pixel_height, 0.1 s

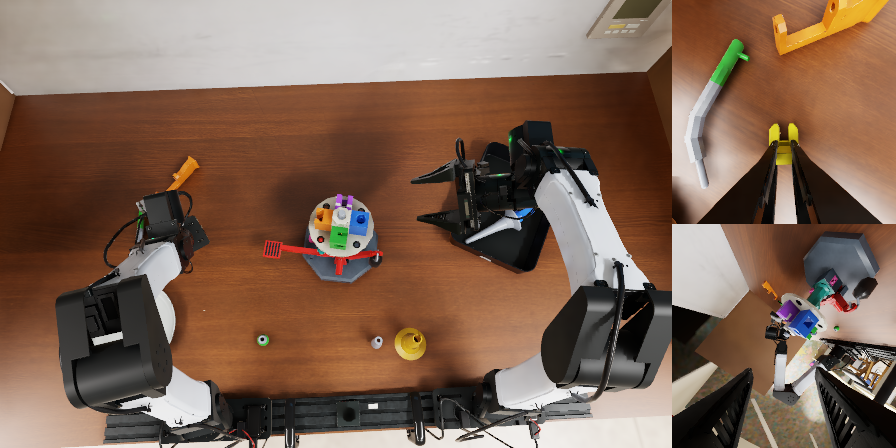R 144 667 307, -92 38 7, 20 63 -75, 64. L -329 884 318, -26 87 42, 85 0 52, 15. Camera 903, 0 93 37, 100 0 0

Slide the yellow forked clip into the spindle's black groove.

R422200236500500500501 L182237020500500499485
